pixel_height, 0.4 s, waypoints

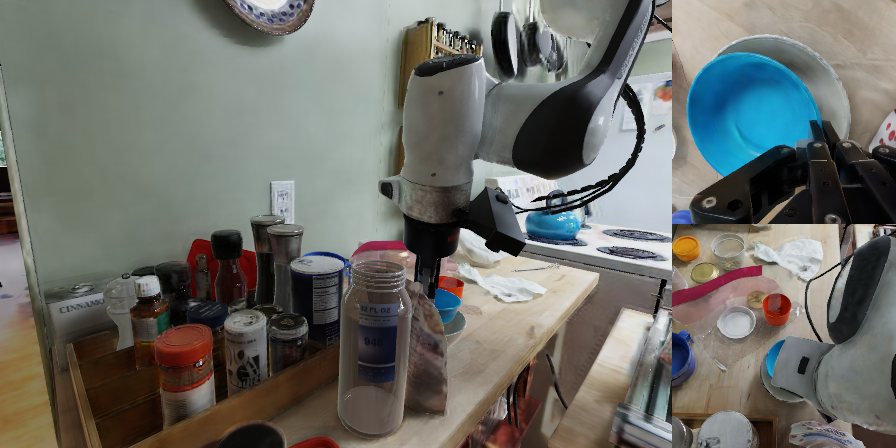R 142 226 469, 7 96 26, -31 27 -91, 4. Camera 315, 0 20 98, 100 -2 0

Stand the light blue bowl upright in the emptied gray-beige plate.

R421323063498500498496
